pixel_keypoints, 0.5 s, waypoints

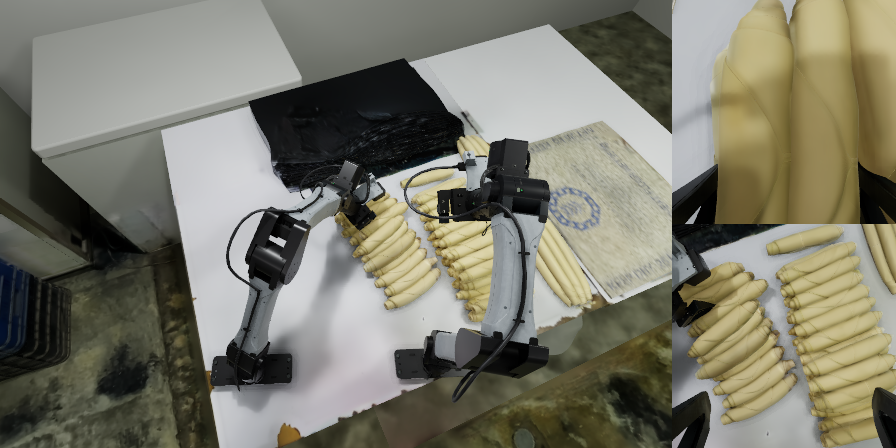R 278 -37 793, -4 2 100, 100 -6 4, 98. L 83 -37 1101, 44 17 88, 55 73 -41, 77. Camera 985, 0 -49 -87

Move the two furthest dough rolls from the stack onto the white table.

R650468500 L513467505537495507520464503
